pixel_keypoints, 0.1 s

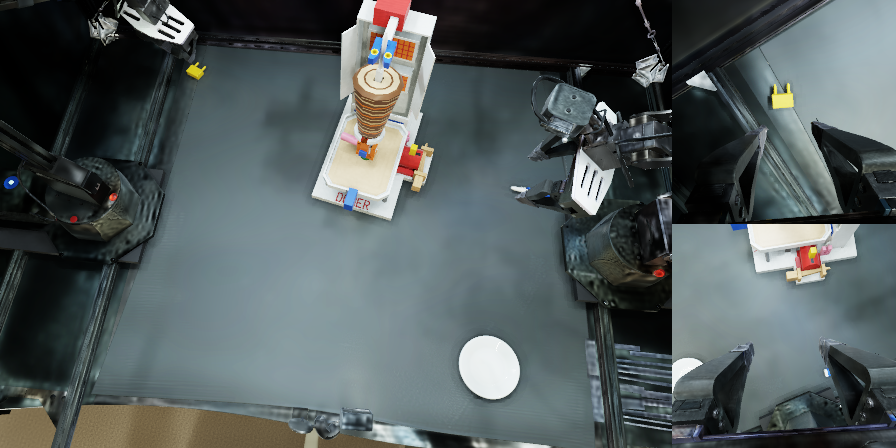R 279 -68 667, -49 10 87, 42 -84 34, 66. L -307 -336 909, 15 15 98, 85 49 -21, 43. Camera 802, 1 -38 -93

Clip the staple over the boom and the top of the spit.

R775402500683469499700393501 L316200518361263516333241516
